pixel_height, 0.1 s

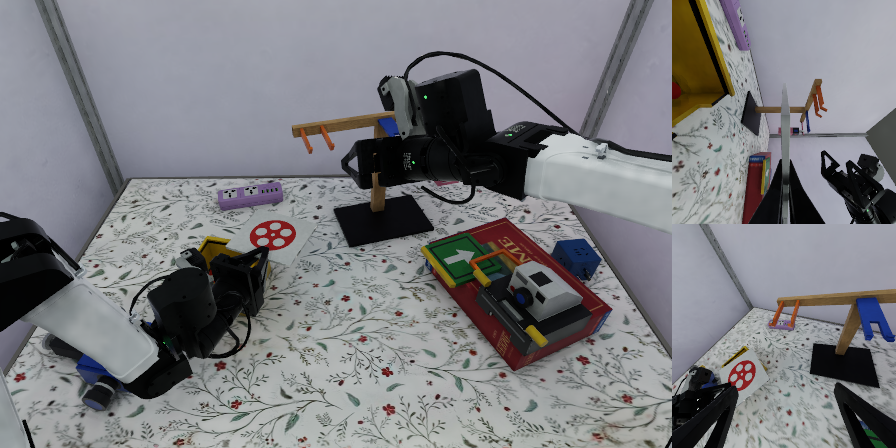R 50 362 571, -57 45 69, 82 22 53, 93. L -129 498 507, 38 1 92, 0 -100 1, 5. Camera 647, -1 65 76, 100 1 0

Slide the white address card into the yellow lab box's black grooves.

R357156290525483492501 L263253148500500500495
